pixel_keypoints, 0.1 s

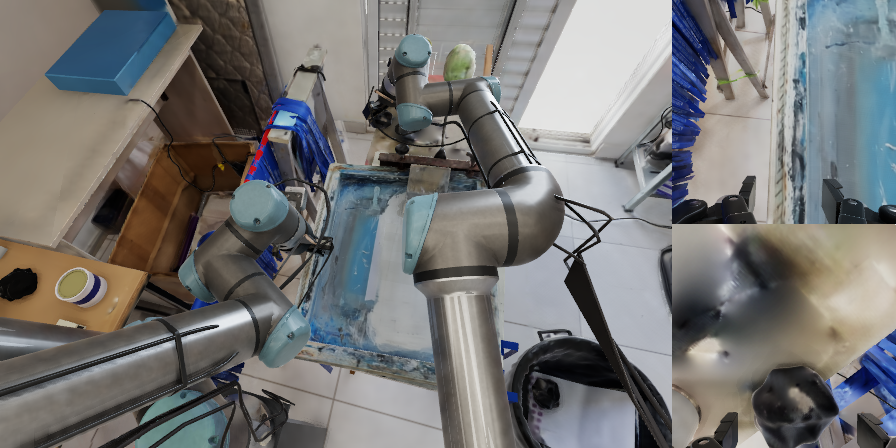R 144 -341 1055, -10 13 99, -89 44 -14, 88. L -60 60 783, 18 29 94, 97 9 -21, 53. Camera 752, -13 -52 -84

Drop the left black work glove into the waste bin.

R557314518560330516532352515 L459519500488541501460536499
